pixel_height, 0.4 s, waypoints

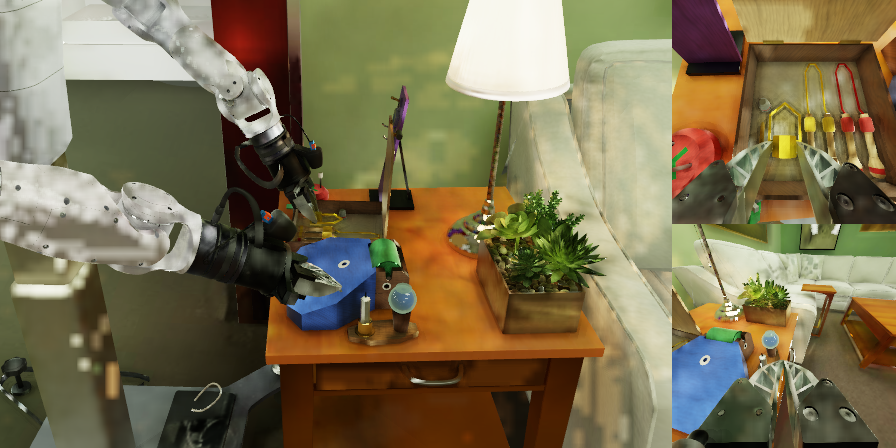R -7 546 783, 85 47 24, 27 1 -96, 7. L -47 653 1218, 46 89 -2, -4 0 -100, 28. Camera 681, 0 49 87, 100 0 0

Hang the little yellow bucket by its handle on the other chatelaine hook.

R330290136500500500499 L313215027500500501488
